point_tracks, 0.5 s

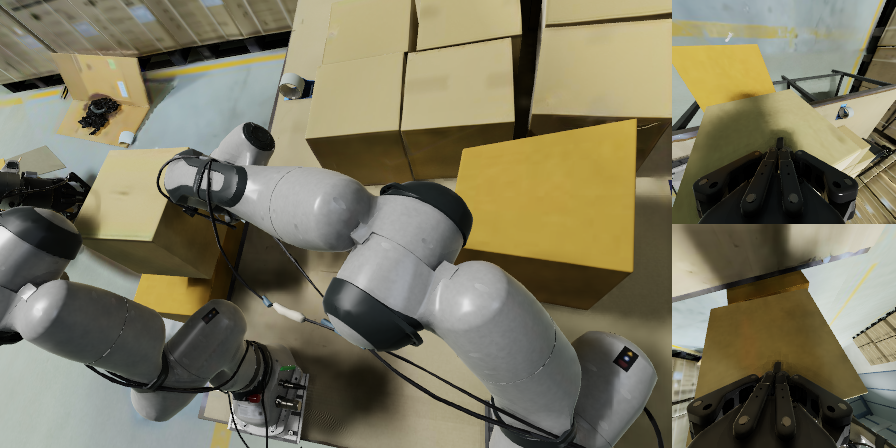R -365 -44 971, -63 35 69, -27 74 -62, 0. L -631 -66 1054, 72 6 69, 3 -100 5, 0. Camera 1038, -32 -39 -86
0: (209.0, 186.4, 0.888)
1: (191.5, 203.6, 0.977)
2: (187.4, 209.4, 0.965)
10: (48.0, 194.8, 0.971)
11: (102.8, 195.9, 1.054)
12: (102.4, 203.3, 1.053)

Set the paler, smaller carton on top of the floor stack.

0: (188.0, 203.6, 0.920)
1: (170.4, 218.1, 1.006)
2: (166.0, 223.6, 0.993)
10: (43.6, 212.9, 1.000)
11: (97.5, 212.9, 1.082)
12: (97.0, 220.1, 1.081)
